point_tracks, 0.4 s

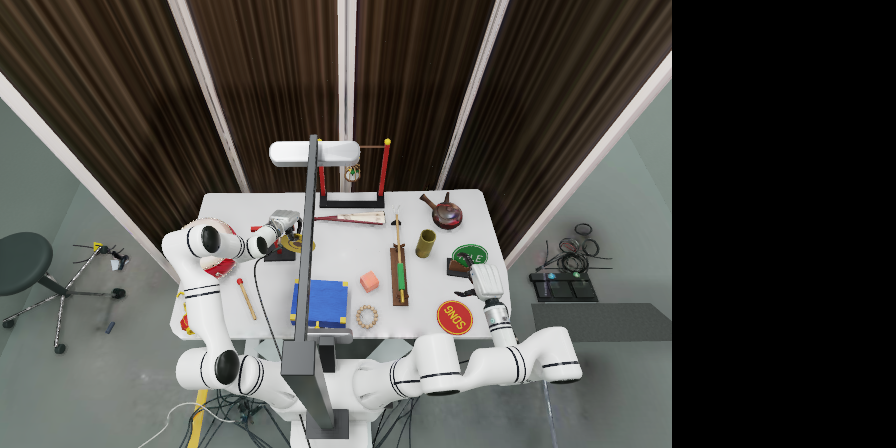R 379 158 1178, -62 -3 78, 6 -100 1, 105, tips -16 70 141, -23 160 145, -23 74 84, -38 78 71, -54 82 61. L -127 43 1291, 38 64 67, 19 -76 62, 4, tips -7 96 107, 11 104 142, 15 79 82, 32 81 74, 49 84 68. Camera 1309, -2 -53 -85
0: (495.9, 281.0, 1.084)
1: (457.8, 295.5, 1.177)
2: (460.0, 255.0, 1.178)
3: (-0.016, 0.070, 0.141)
4: (-0.023, 0.160, 0.145)
5: (-0.023, 0.074, 0.084)
6: (-0.038, 0.078, 0.071)
7: (-0.054, 0.082, 0.061)
10: (281.6, 213.5, 1.211)
11: (299.3, 234.0, 1.299)
12: (297.5, 239.5, 1.284)
13: (-0.007, 0.096, 0.107)
14: (0.011, 0.104, 0.142)
15: (0.015, 0.079, 0.082)
16: (0.032, 0.081, 0.074)
17: (0.049, 0.084, 0.068)

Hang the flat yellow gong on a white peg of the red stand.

10: (281.6, 211.9, 1.214)
11: (299.0, 232.9, 1.301)
12: (297.5, 237.5, 1.288)
14: (0.011, 0.103, 0.142)
